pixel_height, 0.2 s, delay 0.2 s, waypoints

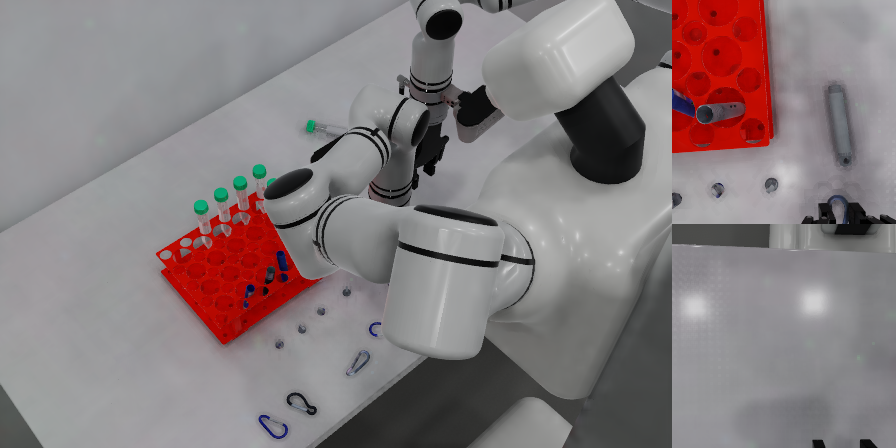R 133 1037 886, 0 100 -1, -72 0 -69, 32. L 72 1082 737, 0 100 0, 80 0 60, 17. Camera 1118, 0 80 60, 100 0 0

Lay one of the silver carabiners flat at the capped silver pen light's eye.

R420174081500500500501 L386264018500491500483
